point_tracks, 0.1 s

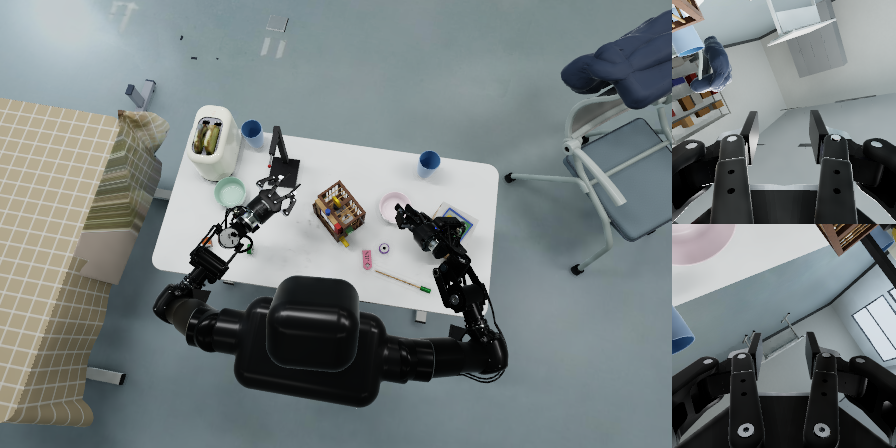R 209 -50 1280, -42 -63 65, -84 -1 -55, 39. L -134 -132 1271, 68 -67 30, -65 -74 -15, 42. Camera 1444, -1 -28 -96
0: (424.8, 232.8, 1.202)
1: (410.1, 208.1, 1.296)
2: (396.0, 207.5, 1.264)
10: (263.9, 206.5, 1.235)
11: (285.7, 173.5, 1.267)
12: (299.2, 188.6, 1.276)

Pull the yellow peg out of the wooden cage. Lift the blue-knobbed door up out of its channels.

0: (410.6, 240.9, 1.222)
1: (397.1, 217.6, 1.320)
2: (382.0, 219.7, 1.295)
10: (273.3, 216.8, 1.243)
11: (297.0, 188.0, 1.294)
12: (309.4, 203.3, 1.291)
